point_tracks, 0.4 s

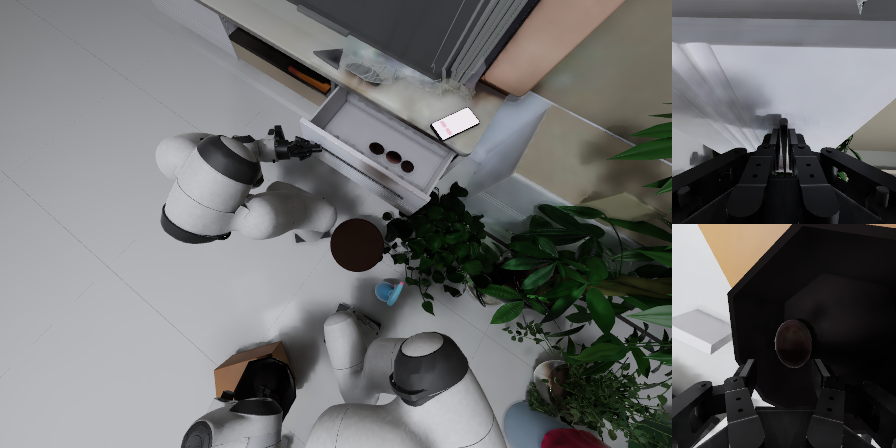R -229 589 647, 9 55 83, 24 -82 52, 49. L -76 -299 815, 100 -6 5, 3 -26 -96, 8. Camera 825, 1 -23 -97
0: (246.2, 419.9, 0.548)
1: (258.5, 425.6, 0.629)
2: (267.9, 397.1, 0.665)
10: (286.3, 149.9, 0.809)
11: (316.7, 146.4, 0.802)
12: (317.0, 150.7, 0.829)

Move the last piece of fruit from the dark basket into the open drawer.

0: (251.7, 408.4, 0.596)
1: (263.2, 414.8, 0.678)
2: (271.6, 388.8, 0.714)
10: (286.9, 150.8, 0.810)
11: (317.2, 148.3, 0.805)
12: (317.5, 151.4, 0.825)
